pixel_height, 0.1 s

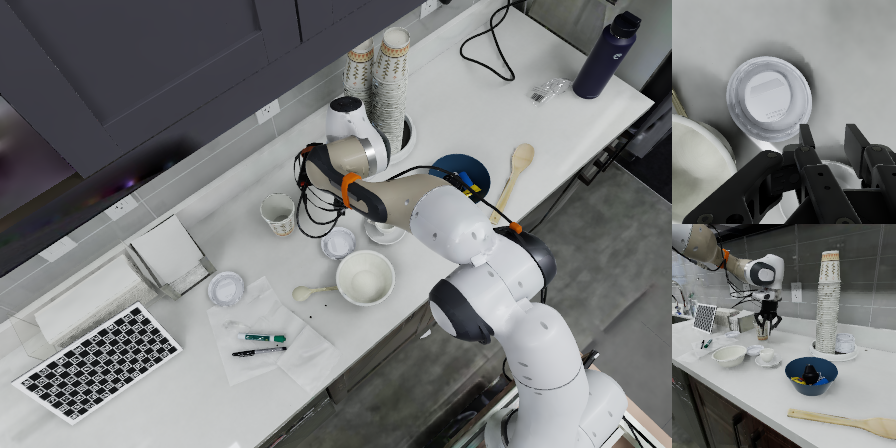R -38 1136 604, -7 97 -21, 14 22 97, 28. Camera 1241, -4 90 44, 100 5 0

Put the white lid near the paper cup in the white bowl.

R341208107499504496499
